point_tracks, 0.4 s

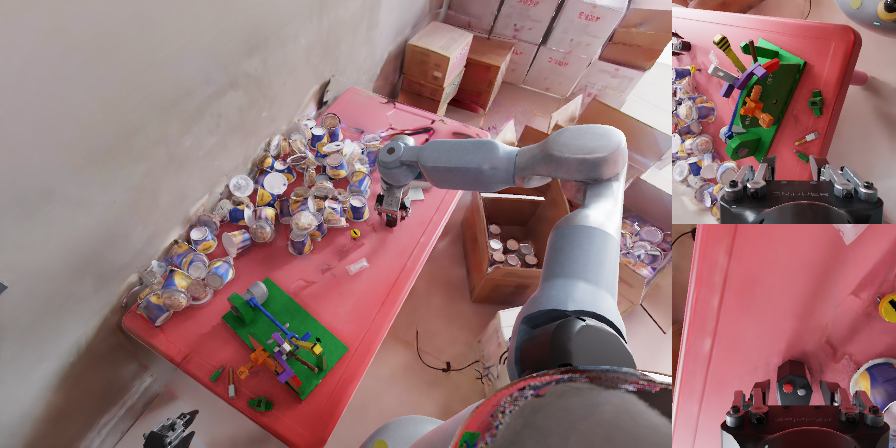R 162 -18 1116, 8 40 91, -97 -19 16, 55. L -239 334 634, 16 -3 99, -19 98 6, 38. Camera 906, 0 -60 -80
0: (393.7, 199.3, 1.006)
1: (403.8, 220.3, 1.110)
2: (378.6, 215.6, 1.122)
10: (145.1, 473.1, 0.515)
11: (189.7, 440.7, 0.635)
12: (195.5, 408.0, 0.632)

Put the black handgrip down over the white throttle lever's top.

0: (393.7, 200.3, 1.011)
1: (396.7, 219.8, 1.118)
2: (385.6, 217.7, 1.123)
10: (145.4, 473.1, 0.515)
11: (189.8, 440.9, 0.635)
12: (195.6, 407.9, 0.632)
